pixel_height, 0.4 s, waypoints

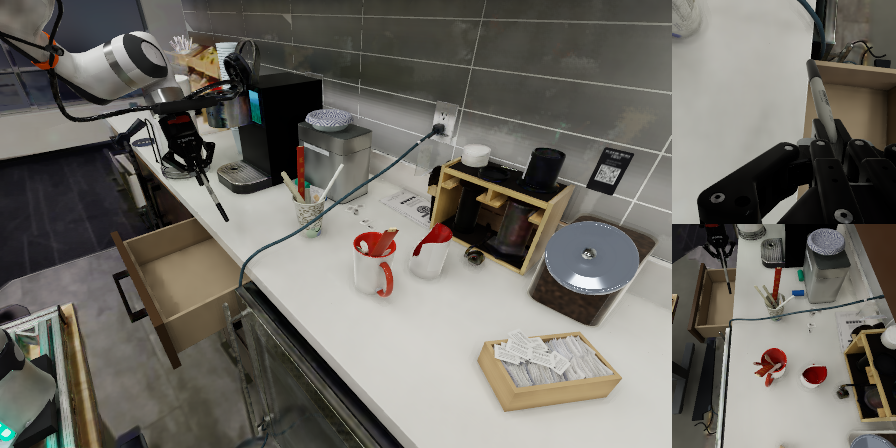R -334 362 748, 37 86 -36, -70 0 -72, 9. Camera 722, 0 55 83, 100 -1 0

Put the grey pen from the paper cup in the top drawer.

R186231239487485476491
